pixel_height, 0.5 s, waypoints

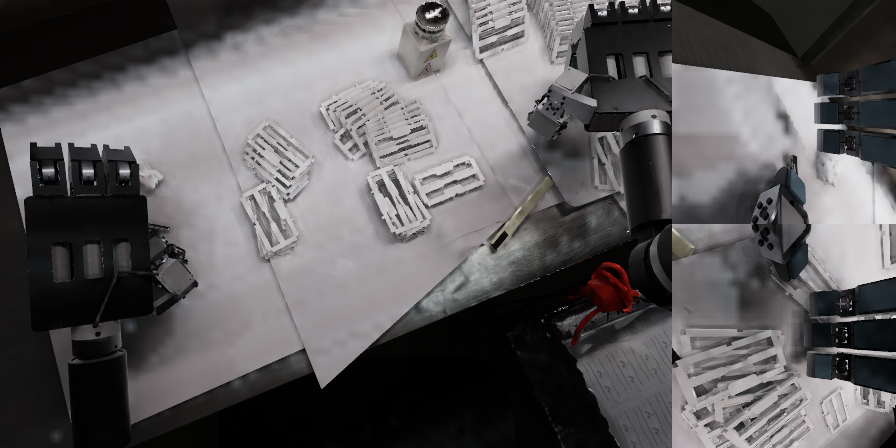R 314 526 323, 12 99 -10, -71 2 -70, 27, tips -109 -68 128, -100 -100 125, -74 -117 127, -52 -136 121. L -264 516 167, -44 86 26, -59 -49 64, 43, tips -108 66 131, -109 114 132, -85 132 132, -62 151 125. Camera 547, 0 96 29, 100 0 0

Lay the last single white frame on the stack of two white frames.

R558112020500500500499t501500501i500500500m500500500r500501500 L112203030499499501499t500500500i500500500m500499500r500500500
